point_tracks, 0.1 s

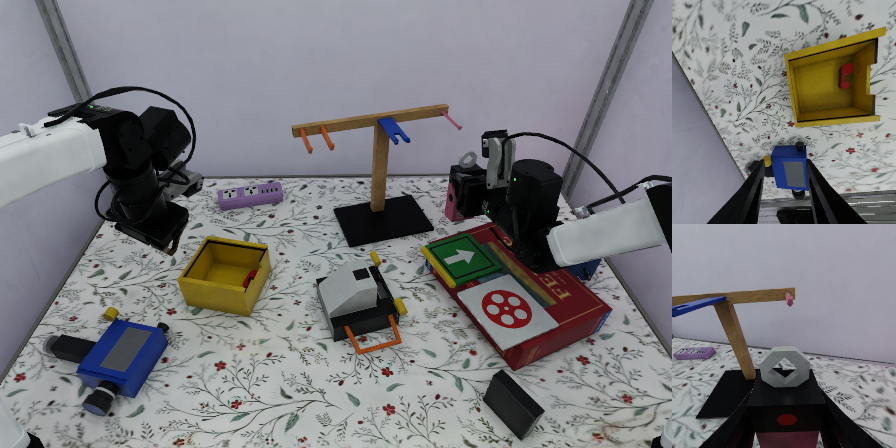R 249 -91 817, -27 -53 80, 96 -16 22, 50. L -290 33 707, -10 58 81, 91 39 -17, 42. Camera 647, -1 -76 -65
0: (502.8, 207.7, 0.720)
1: (449.6, 178.7, 0.809)
2: (482.5, 173.8, 0.824)
10: (141.5, 198.2, 0.610)
11: (176.6, 251.5, 0.702)
12: (145.1, 236.5, 0.712)

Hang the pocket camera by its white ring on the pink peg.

0: (499.8, 194.2, 0.728)
1: (452.4, 160.0, 0.811)
2: (478.8, 155.4, 0.821)
10: (108.4, 202.3, 0.601)
11: (149.1, 261.2, 0.684)
12: (117.3, 248.4, 0.697)
